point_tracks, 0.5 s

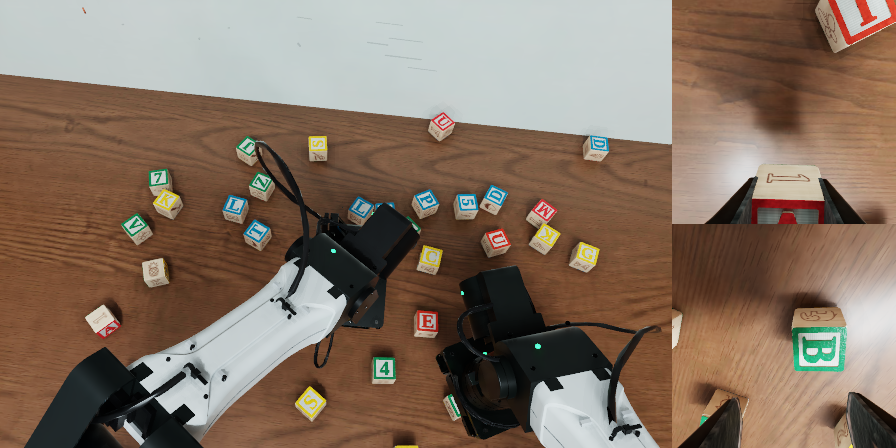R 158 205 686, -9 35 93, 35 89 -31, 49. L 11 107 751, 3 21 98, 100 8 -5, 29. Camera 777, 3 -46 -89
0: (497.4, 380.7, 0.574)
1: (451.4, 362.6, 0.696)
2: (474.7, 416.9, 0.675)
10: (342.3, 295.4, 0.634)
11: (362.0, 304.3, 0.750)
12: (326.1, 301.1, 0.752)

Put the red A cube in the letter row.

0: (500.1, 390.4, 0.577)
1: (455.6, 371.2, 0.700)
2: (480.3, 424.9, 0.679)
10: (347.9, 300.6, 0.623)
11: (363.9, 304.0, 0.740)
12: (335.2, 302.1, 0.742)
